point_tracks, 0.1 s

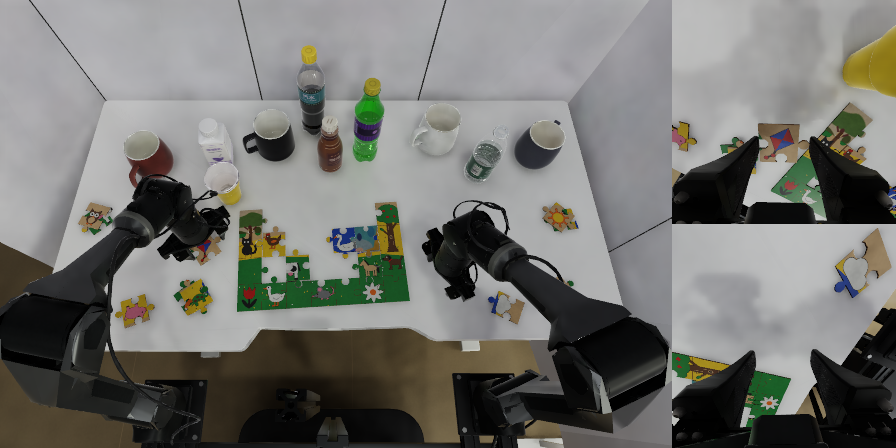R 216 102 830, 5 40 91, 39 84 -39, 69. L -269 41 849, -1 37 93, 78 -57 24, 63. Camera 850, 0 -40 -92
0: (455.9, 254.5, 0.721)
1: (432.5, 255.3, 0.848)
2: (454.2, 294.6, 0.813)
10: (185.9, 221.9, 0.738)
11: (222.2, 232.4, 0.859)
12: (187.7, 255.9, 0.839)

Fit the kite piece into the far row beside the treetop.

0: (476.6, 262.2, 0.719)
1: (454.5, 260.4, 0.846)
2: (467.6, 302.3, 0.811)
10: (208.8, 211.7, 0.749)
11: (241.2, 227.3, 0.867)
12: (207.3, 244.3, 0.852)
